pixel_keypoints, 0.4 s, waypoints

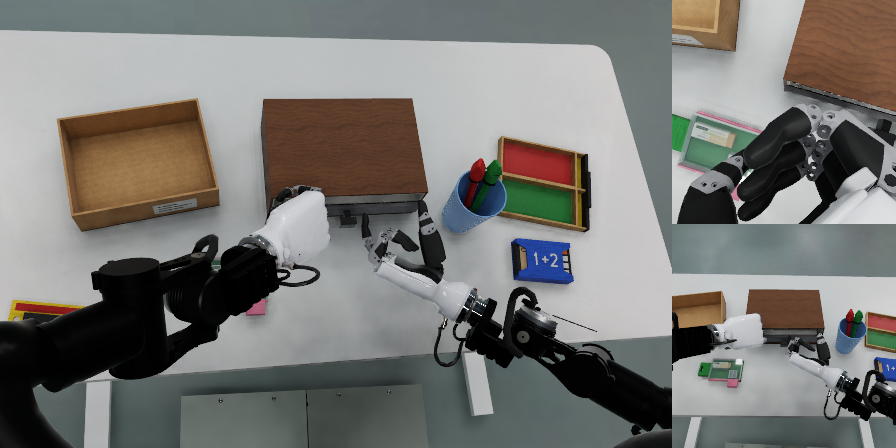R 87 -19 885, -15 -84 53, -98 19 2, 74, tips -45 107 189, -40 194 200, -49 123 148, -68 130 138, -87 137 128. L -71 12 863, -26 11 96, 91 -30 28, 39, tips 36 108 189, 38 182 200, 43 125 148, 65 130 140, 85 134 133. Camera 911, 17 -35 -92

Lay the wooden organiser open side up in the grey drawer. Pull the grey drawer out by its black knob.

R626583502635445418581467468t500501500i498495501 L525494534523503529488511535t500500500i500499500
